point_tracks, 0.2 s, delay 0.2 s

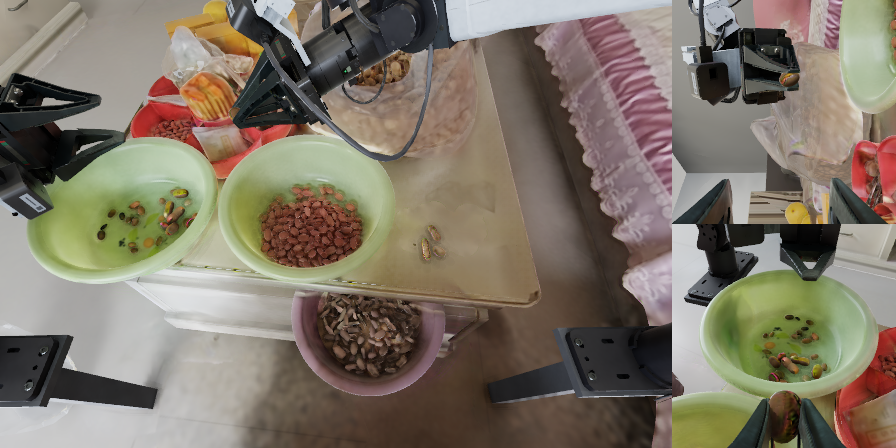R -108 -130 388, -87 46 16, -33 -81 49, 15. L -264 -114 366, 97 -21 14, -1 54 84, 48. Camera 437, 1 -53 -85
0: (333.0, 58.7, 0.369)
1: (247.1, 123.1, 0.380)
2: (241.4, 104.1, 0.397)
10: (-21.6, 140.3, 0.349)
11: (116.1, 144.6, 0.395)
12: (79.6, 95.4, 0.338)

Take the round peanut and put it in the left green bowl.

0: (285.4, 82.1, 0.386)
1: (184.8, 117.6, 0.370)
2: (183.8, 99.2, 0.387)
10: (-21.6, 140.4, 0.350)
11: (116.3, 144.8, 0.395)
12: (79.4, 95.1, 0.338)
